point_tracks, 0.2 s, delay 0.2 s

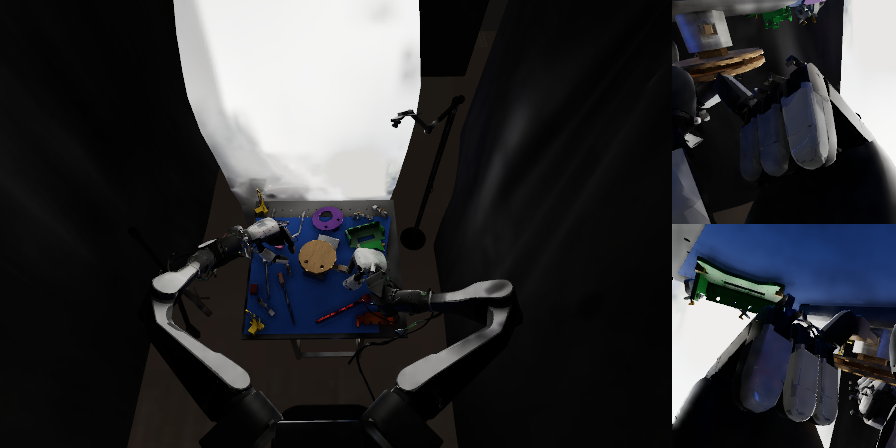R 39 164 1268, -85 15 50, -21 78 -59, 24, tips 47 99 66, 49 49 71, 27 75 4, 40 74 -11, 54 71 -26. L -145 98 1268, 79 60 -9, 61 -78 14, 20, tips 31 -97 70, 28 -54 73, 13 -73 13, 26 -76 -3, 41 -77 -15. Camera 1206, 0 -53 -85
0: (383.5, 273.2, 1.208)
1: (349.8, 270.8, 1.281)
2: (347.0, 282.8, 1.255)
3: (0.047, 0.099, 0.066)
4: (0.049, 0.049, 0.071)
5: (0.027, 0.075, 0.004)
6: (0.040, 0.074, -0.011)
7: (0.054, 0.071, -0.026)
10: (259.5, 232.0, 1.279)
11: (293.4, 250.3, 1.271)
12: (285.4, 260.4, 1.265)
13: (0.031, -0.097, 0.070)
14: (0.028, -0.054, 0.073)
15: (0.013, -0.073, 0.013)
16: (0.026, -0.076, -0.003)
17: (0.041, -0.077, -0.015)

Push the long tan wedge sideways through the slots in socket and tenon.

0: (381.6, 273.9, 1.208)
1: (348.0, 270.7, 1.282)
2: (345.0, 284.5, 1.252)
10: (259.5, 231.9, 1.279)
11: (293.7, 249.7, 1.271)
12: (285.0, 260.7, 1.265)
14: (0.028, -0.054, 0.072)
